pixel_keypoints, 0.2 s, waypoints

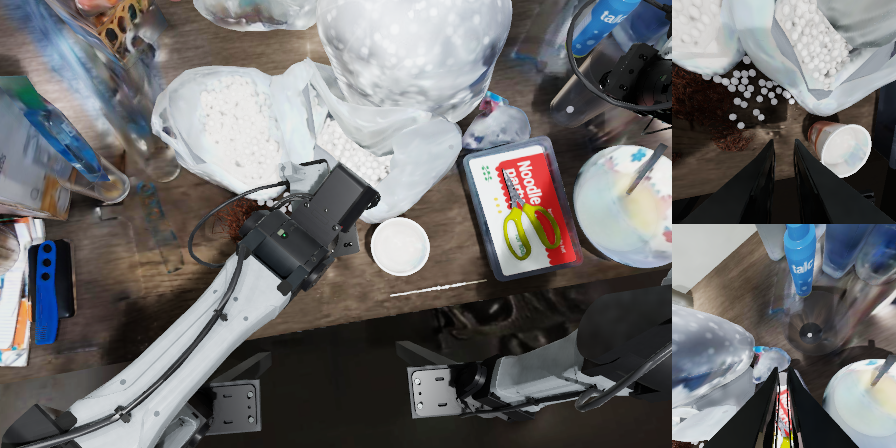R 391 -204 609, -4 -38 92, 92 35 18, 11. L -14 7 656, 12 -10 99, 97 -20 -14, 22. Camera 762, 1 -19 -98

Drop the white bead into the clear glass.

R838255521783243517800253508 L479506528492494529471507520
